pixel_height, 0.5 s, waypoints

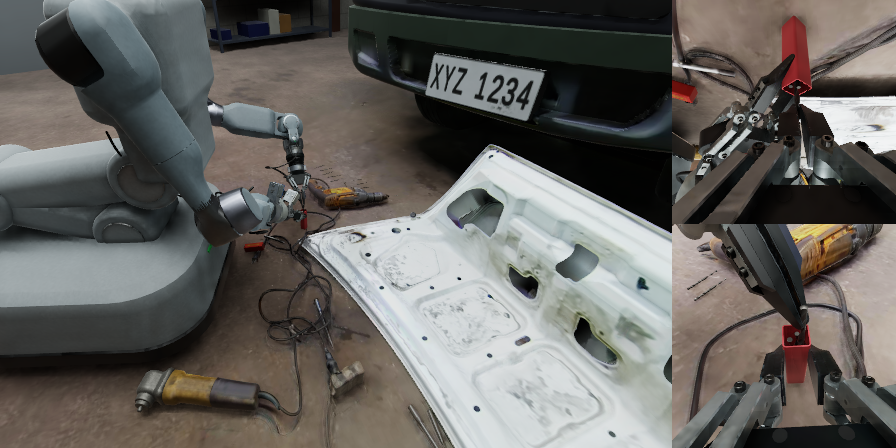R -124 769 1122, 40 58 71, 87 0 -49, 19. L -123 725 1124, 16 77 -62, 97 0 26, 4. Camera 829, 0 58 81, 100 0 0

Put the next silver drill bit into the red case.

R303215060500501500481 L303208092500500500510
